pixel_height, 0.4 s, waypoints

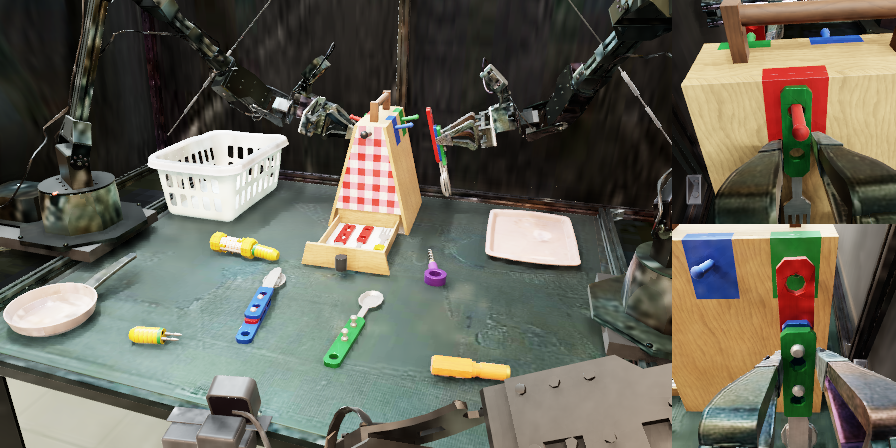R 211 280 1070, -94 24 24, 24 0 97, 21. L 40 273 1083, 93 24 -27, -28 -1 -96, 19. Camera 432, 0 40 92, 100 0 0

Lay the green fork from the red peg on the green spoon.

R444138152500500500479 L352130163500500500481
